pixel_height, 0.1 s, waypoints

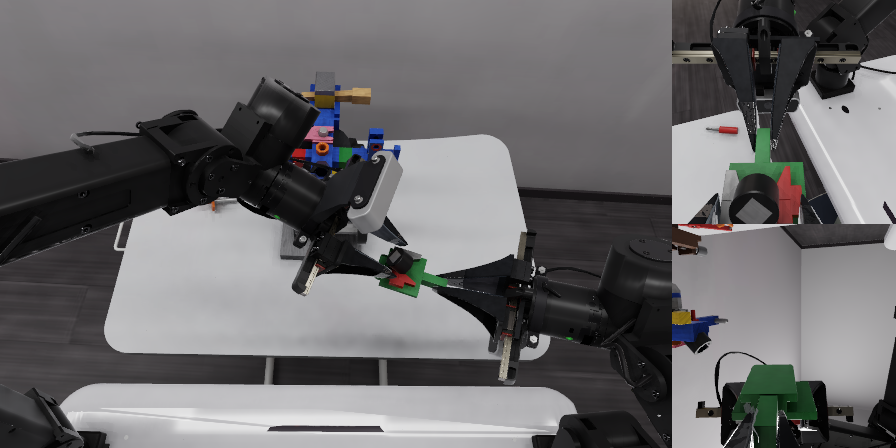R 136 459 176, -91 25 31, -33 -1 -94, 10. L 72 427 197, 85 42 -32, -35 -2 -94, 39. Camera 700, 3 88 48, 100 -3 0

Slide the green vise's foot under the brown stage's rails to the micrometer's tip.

R445284241500501500490 L391254272501499501499
